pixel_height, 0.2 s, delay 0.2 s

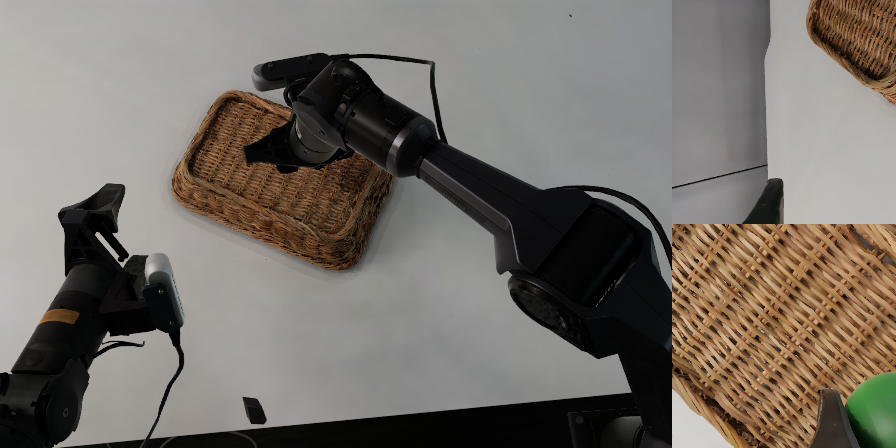R -39 718 300, -17 97 17, 95 12 28, 43. L -231 636 173, 10 53 84, 4 84 -54, 99. Camera 834, 0 96 27, 100 0 0

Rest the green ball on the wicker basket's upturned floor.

R290154117504486501457 L127230201502500501501
